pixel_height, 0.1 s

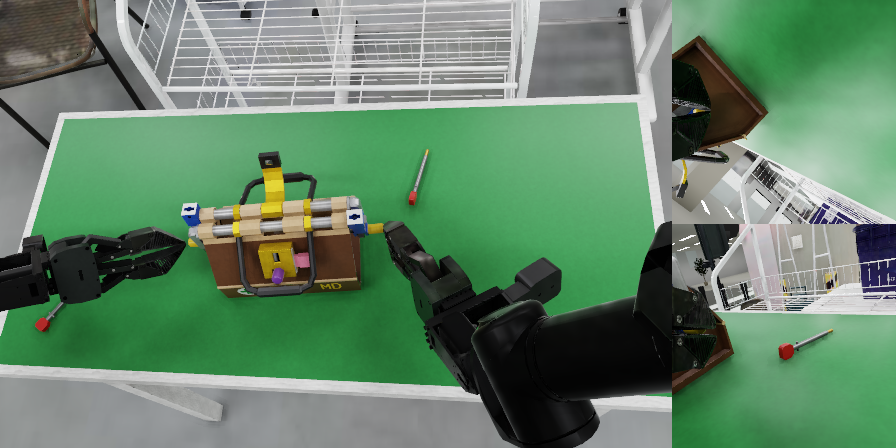R -54 797 349, -46 37 81, 6 92 -39, 3. L -361 794 349, 84 41 36, 4 -70 71, 3. Camera 915, -15 90 41, 99 16 0

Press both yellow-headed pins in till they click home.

R389233119500500500522 L180245124500501499522
